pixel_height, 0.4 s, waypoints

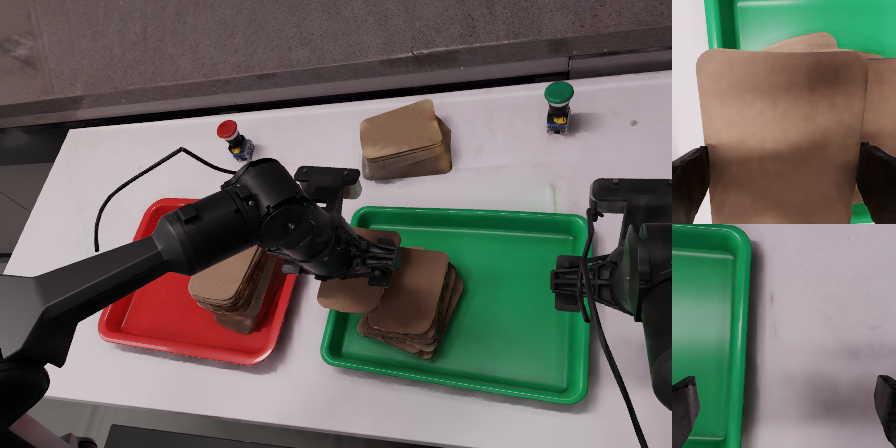R 124 586 232, 7 93 35, 98 0 -19, 99. L -177 602 303, 7 99 15, 96 -2 -29, 84. Camera 716, -27 82 51, 95 31 0

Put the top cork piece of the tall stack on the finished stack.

R638285131500500500501 L403285085500500502493
